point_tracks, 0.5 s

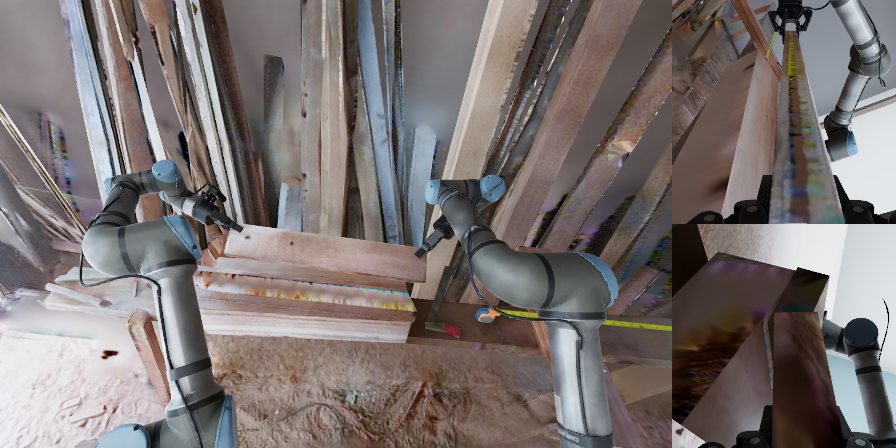R 262 101 1071, -72 66 -22, -4 -36 -93, 38. L -320 23 1131, 88 43 -20, -4 -35 -93, 38. Camera 1085, 3 -69 -72
0: (442.7, 230.7, 1.097)
1: (416.6, 258.0, 1.098)
2: (419.9, 253.2, 1.044)
10: (212.3, 215.7, 1.155)
11: (238.4, 227.8, 1.104)
12: (243.6, 233.6, 1.158)

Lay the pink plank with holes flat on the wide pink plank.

0: (443.2, 252.1, 1.144)
1: (414.1, 266.8, 1.111)
2: (415.2, 263.0, 1.097)
10: (216.8, 229.7, 1.202)
11: (243.1, 239.5, 1.157)
12: (244.1, 243.4, 1.171)
